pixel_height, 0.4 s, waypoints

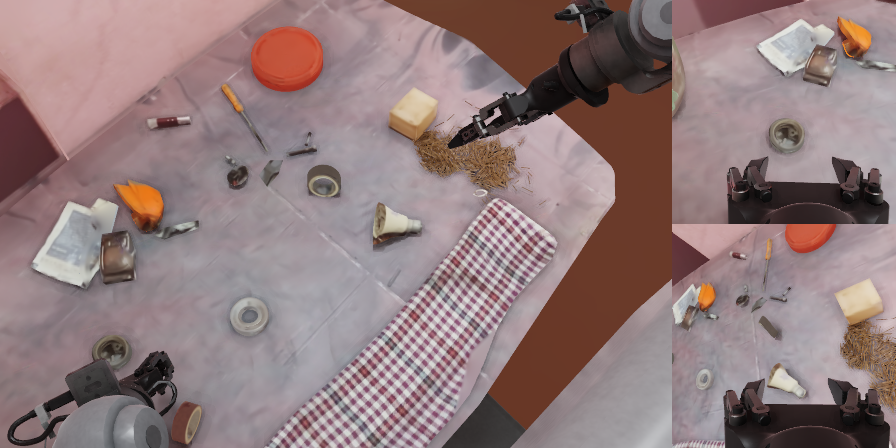R 182 789 527, -59 81 3, 69 48 54, 73. L -278 905 238, -27 82 50, 87 -1 48, 73. Camera 968, 0 89 45, 100 0 0

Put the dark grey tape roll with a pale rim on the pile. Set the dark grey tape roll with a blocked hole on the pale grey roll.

R387155126511538471499 L106349052492501497498
